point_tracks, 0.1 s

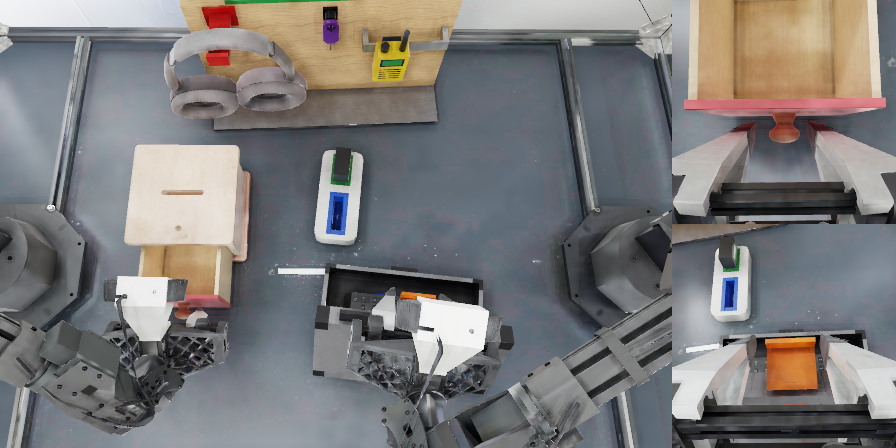R 95 88 598, 8 -56 83, 99 13 -1, 52. L -218 133 728, -1 -31 95, 100 1 2, 42. Camera 792, 1 -30 -96
0: (423.9, 383.4, 0.499)
1: (386.9, 295.4, 0.599)
2: (448.1, 303.3, 0.598)
10: (154.9, 366.9, 0.614)
11: (204.1, 318.4, 0.729)
12: (160.1, 318.0, 0.728)

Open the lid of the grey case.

0: (425.7, 369.0, 0.496)
1: (385.9, 299.2, 0.607)
2: (447.1, 306.5, 0.605)
10: (153.4, 371.0, 0.605)
11: (203.9, 321.1, 0.719)
12: (159.3, 321.1, 0.719)
